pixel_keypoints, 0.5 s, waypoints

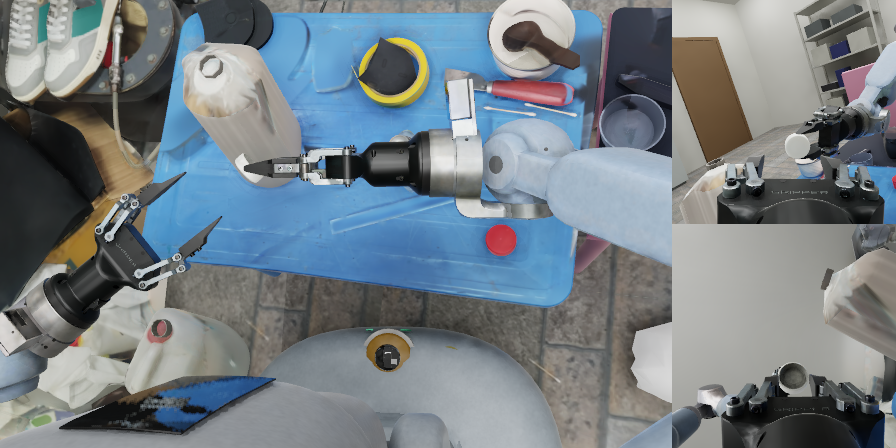R -87 -63 713, -99 1 10, 10 -14 98, 34. L -155 -28 716, 78 -62 -6, 62 78 1, 63. Camera 1333, -26 -19 -95

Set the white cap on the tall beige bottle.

R529394498417391499423392481 L296542498397483494353402491
